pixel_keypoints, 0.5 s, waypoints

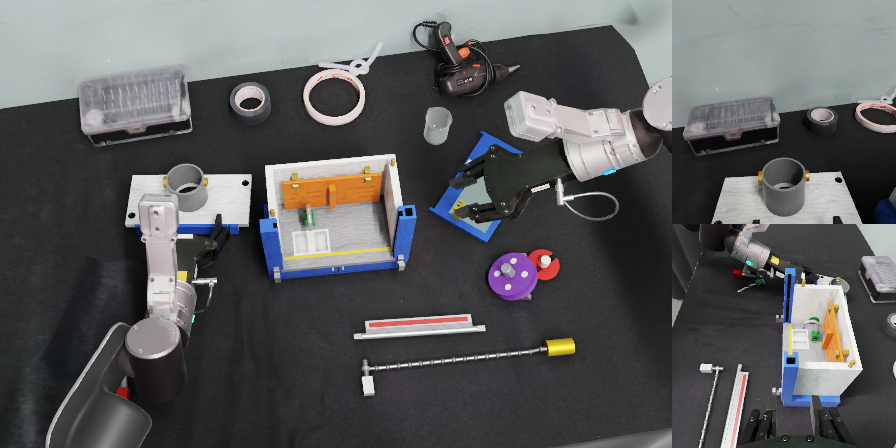R 151 -32 1004, -84 30 46, -10 -91 41, 30. L -212 0 1162, -1 -66 75, 100 0 1, 69. Camera 1110, 0 -41 -91

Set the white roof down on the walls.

R720410500629488500622433500 L341542539384456536320456536
